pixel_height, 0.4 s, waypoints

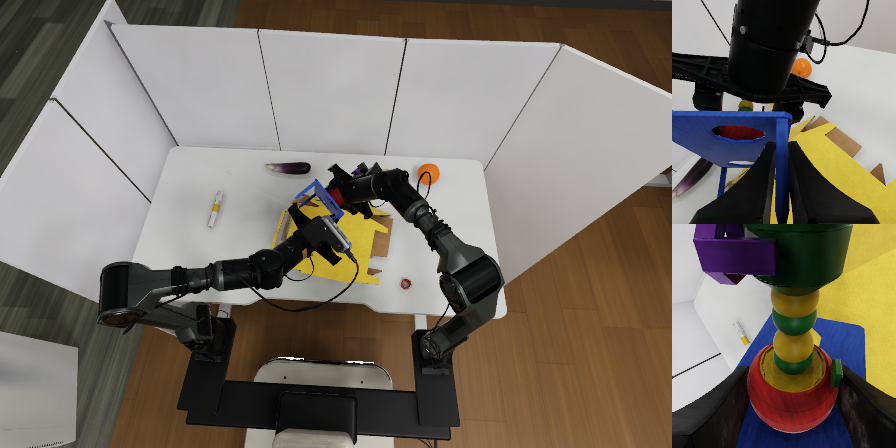R 7 797 493, -51 79 34, 59 61 -53, 58. L -4 737 386, 55 43 72, 63 34 -69, 8. Camera 1067, 1 89 46, 100 -1 0

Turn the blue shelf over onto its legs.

R337193273499503498489 L336223321511499509492
